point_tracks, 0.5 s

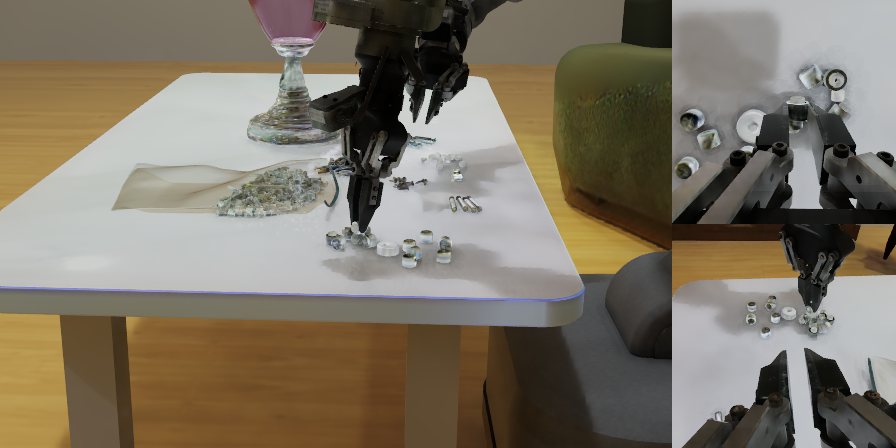R 107 -133 1272, -22 67 -71, -97 -20 11, 13. L 27 -2 1137, -15 97 20, -53 -25 81, 14. Camera 365, 0 -96 -30
0: (435.8, 64.5, 1.358)
1: (434.8, 120.4, 1.270)
2: (408.6, 115.3, 1.274)
10: (376.8, 116.0, 1.112)
11: (351.5, 218.4, 1.150)
12: (368.2, 226.0, 1.123)

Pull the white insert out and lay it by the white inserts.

0: (435.6, 64.4, 1.358)
1: (434.3, 120.3, 1.270)
2: (408.9, 115.4, 1.274)
10: (406.8, 84.0, 1.124)
11: (374.8, 183.8, 1.163)
12: (375.6, 187.7, 1.144)
